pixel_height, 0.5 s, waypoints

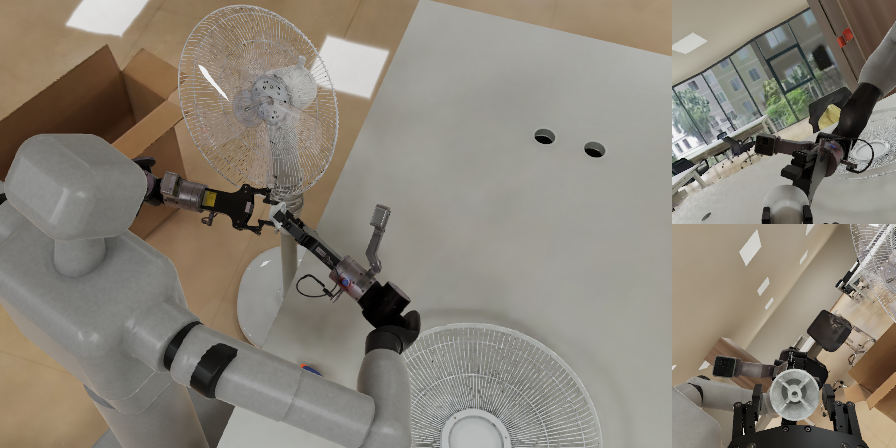R -95 1249 881, -74 -27 61, 18 80 57, 61. L -129 1250 896, 96 -3 -27, -23 45 -86, 33. Camera 1505, 0 82 57, 100 0 0

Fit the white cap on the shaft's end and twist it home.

R313211300500501499461 L269213255500500500467
